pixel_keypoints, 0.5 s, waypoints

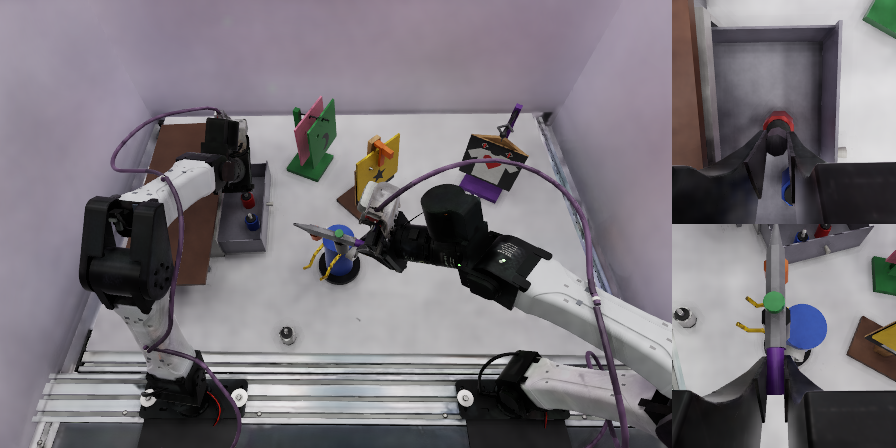R 47 36 693, -82 -9 57, 34 -88 34, 13. L -225 -95 956, -1 -14 99, 100 -5 0, 18. Camera 827, -3 -54 -84

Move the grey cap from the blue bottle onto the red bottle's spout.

R591544500525538503528523497 L397451514413448513405448513
